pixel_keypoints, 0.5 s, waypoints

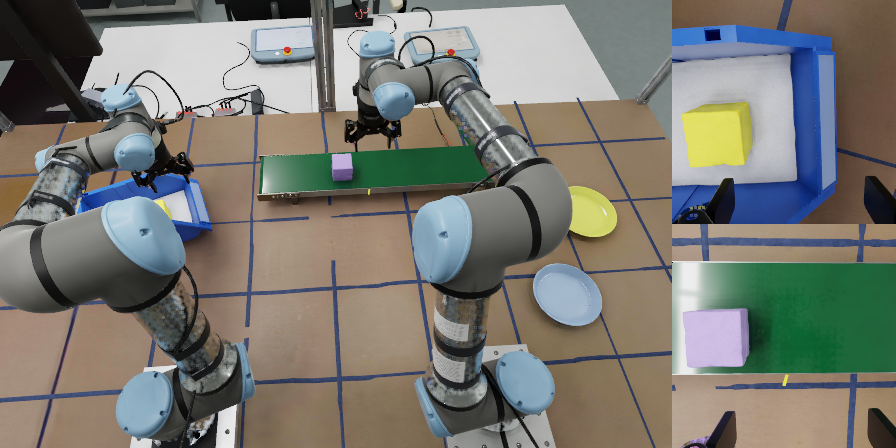R 101 -211 1130, 7 54 84, 99 -10 -2, 88. L -459 -106 1140, 2 52 86, 94 -30 16, 87. Camera 1096, -2 -51 -86

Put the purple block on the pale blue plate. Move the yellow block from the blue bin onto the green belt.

R506338540488386537524382540 L287414490326445492288463490
